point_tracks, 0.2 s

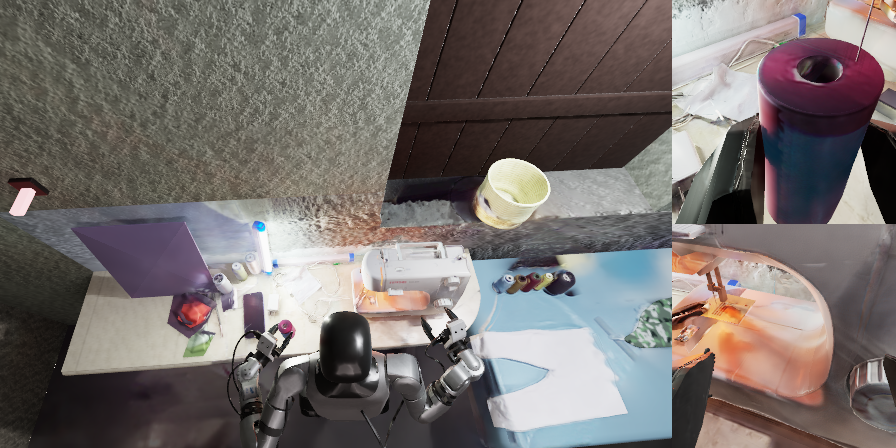R 309 286 1009, -38 -64 67, 92 -31 23, 80. L -165 342 1049, 54 -58 61, 83 50 -26, 43. Camera 1217, 1 -50 -86
0: (459.0, 349.7, 0.929)
1: (420.9, 321.2, 0.998)
2: (448.1, 309.4, 1.021)
10: (260.1, 360.1, 0.976)
11: (292.9, 334.8, 1.041)
12: (277.7, 323.6, 1.057)

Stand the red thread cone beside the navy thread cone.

0: (459.0, 349.7, 0.929)
1: (420.9, 321.2, 0.997)
2: (448.1, 309.4, 1.021)
10: (268.1, 357.4, 0.984)
11: (298.2, 332.0, 1.050)
12: (293.8, 327.9, 1.057)
